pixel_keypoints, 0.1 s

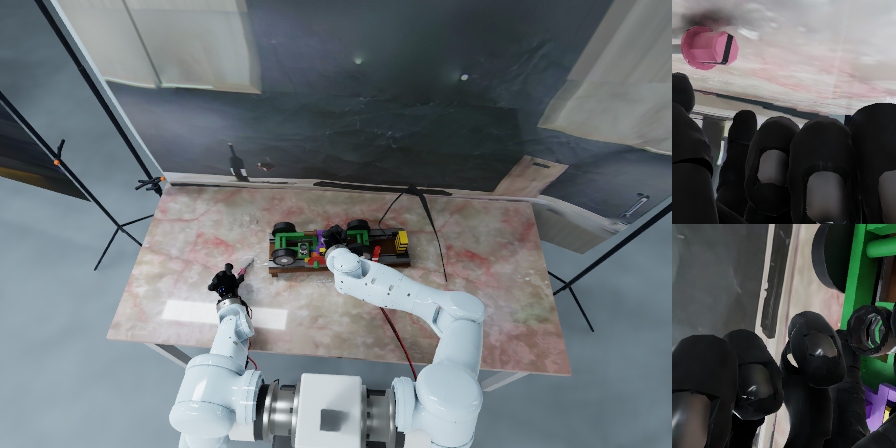R 29 65 1260, 50 7 86, 59 70 -40, 21, tips -28 -123 202, -4 -156 187, -6 -127 125, 12 -123 117, 18 -112 91. L -368 180 1342, 30 -34 89, -80 -60 4, 34, tips -13 125 212, 6 157 201, 4 121 123, 13 120 110, 29 119 94. Camera 1274, 0 -54 -84

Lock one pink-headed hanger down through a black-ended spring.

R490526500507525497510532503t500500500i500500500m500500500 L385596520400567518408578518t500500500i500500500l500500500
